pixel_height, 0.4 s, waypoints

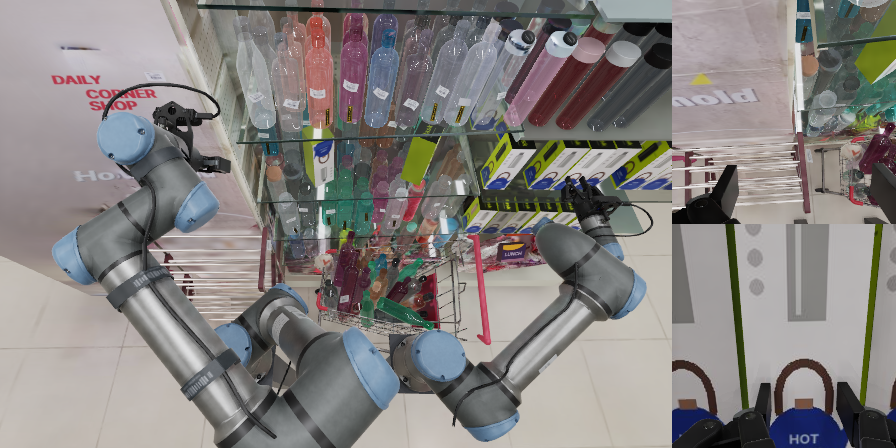R 863 998 701, 2 6 100, 100 1 -2, 46. L -299 659 486, 1 88 48, 100 1 -4, 88. Camera 1081, 1 89 46, 100 -1 0

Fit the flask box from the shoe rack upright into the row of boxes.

R575179083500500500501
